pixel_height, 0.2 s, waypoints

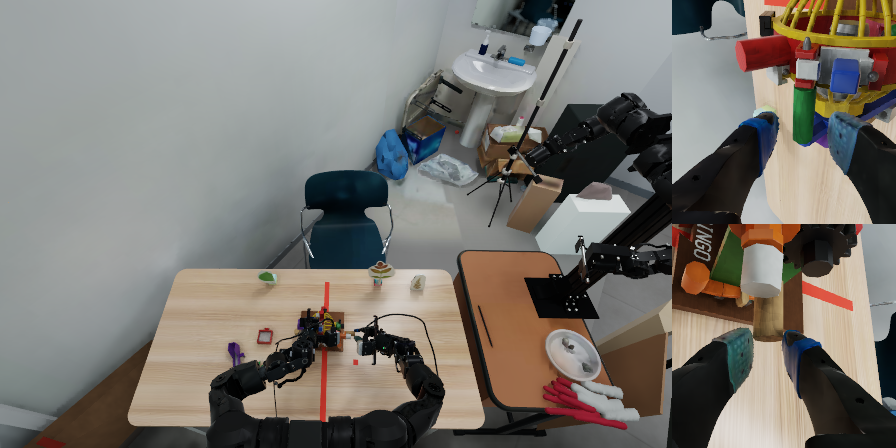R 63 1172 427, -75 49 44, 3 -64 77, 15. L -90 1086 431, 5 69 72, -4 72 -69, 29. Camera 1273, -1 78 62, 100 1 0

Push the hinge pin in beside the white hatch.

R356334101500500500485 L310324185500498502501
